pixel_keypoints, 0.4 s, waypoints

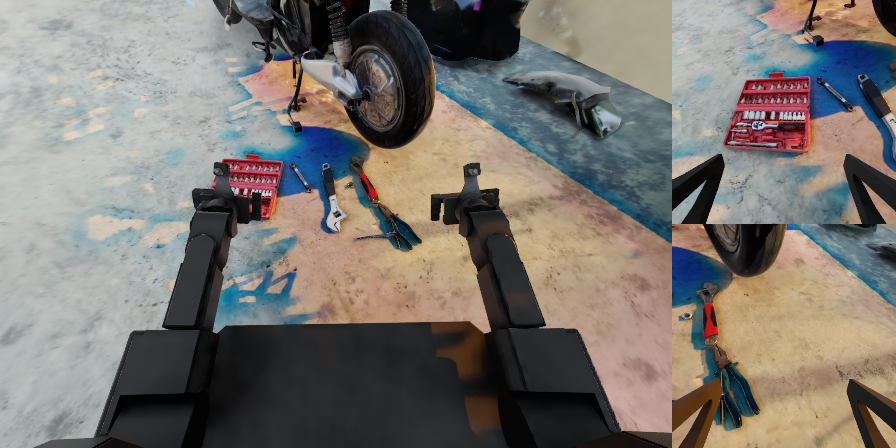R 303 -69 646, 9 -43 90, 99 -8 -14, 99. L -255 -73 642, -11 -46 88, 99 5 15, 99. Base. Camera 785, 0 -50 -87

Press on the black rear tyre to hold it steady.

R637488500596463499641456501 L386488500 B518506489
